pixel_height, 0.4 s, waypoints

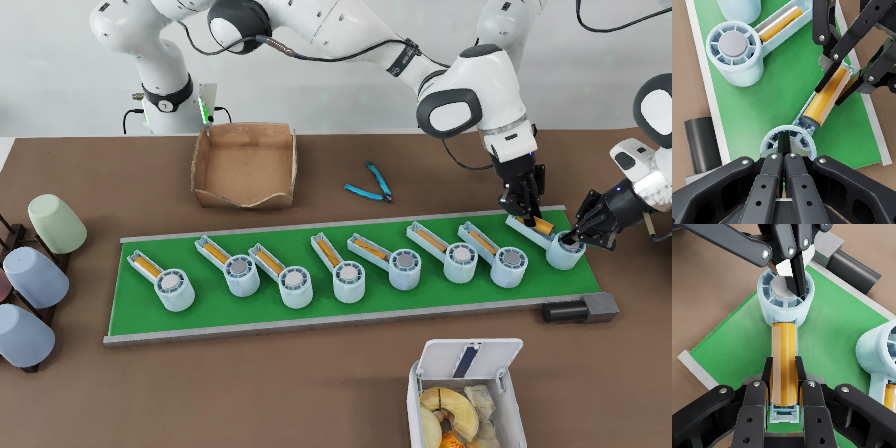R 403 799 612, 43 80 -41, -68 -1 -73, 21. L 455 783 550, -39 92 6, 16 1 99, 0. Camera 880, 2 80 59, 100 -2 0

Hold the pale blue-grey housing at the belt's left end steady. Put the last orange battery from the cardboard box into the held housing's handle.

R531217082499501499515 L568239089500499497499
